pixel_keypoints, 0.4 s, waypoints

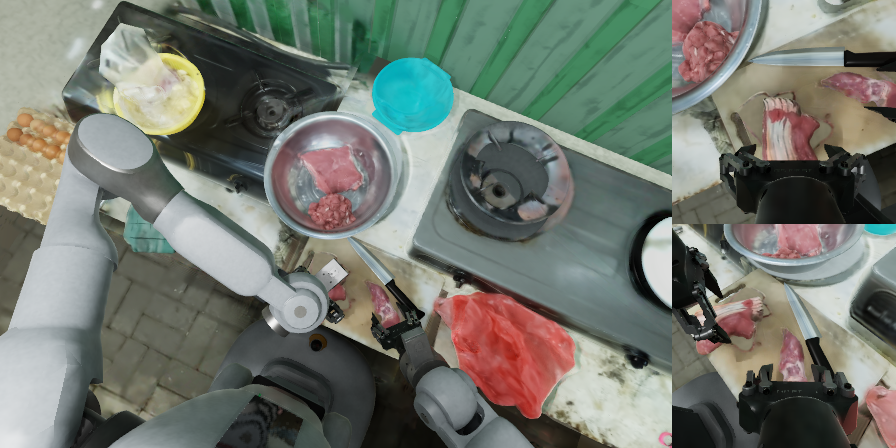R 114 198 931, -21 -31 93, 93 -37 9, 58. L -32 161 948, 10 12 99, 66 73 -16, 102. Camera 988, 0 -22 -97

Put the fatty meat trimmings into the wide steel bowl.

R566671524534636522561619521 L480608524504632521471575521
